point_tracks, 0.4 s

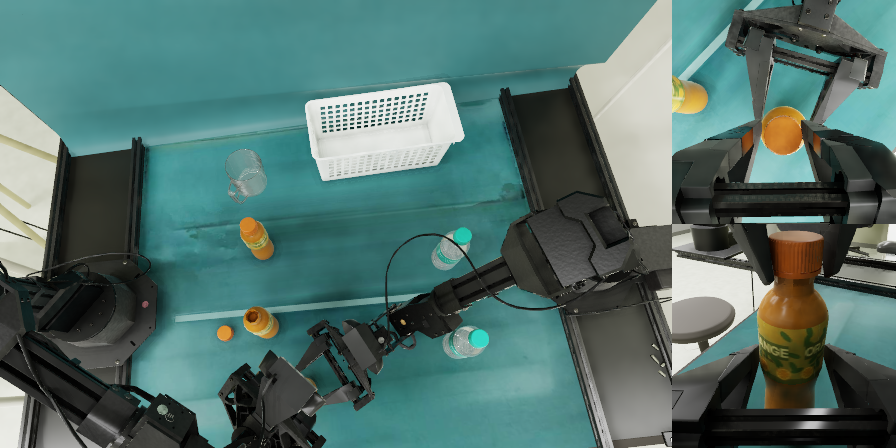R -57 280 703, -83 55 -10, -55 -78 29, 43. L -60 254 634, 36 -8 93, 76 60 -24, 27. Camera 844, -2 -34 -94
0: (360.9, 349.2, 0.714)
1: (312.0, 407.3, 0.694)
2: (292.4, 374.0, 0.712)
10: (253.5, 435.0, 0.523)
11: (307.9, 402.5, 0.628)
12: (285.2, 381.0, 0.640)

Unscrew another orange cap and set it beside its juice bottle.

0: (360.9, 349.3, 0.714)
1: (305.2, 395.8, 0.700)
2: (298.9, 385.1, 0.705)
10: (252.6, 440.5, 0.502)
11: (300.7, 397.0, 0.612)
12: (290.2, 388.0, 0.616)
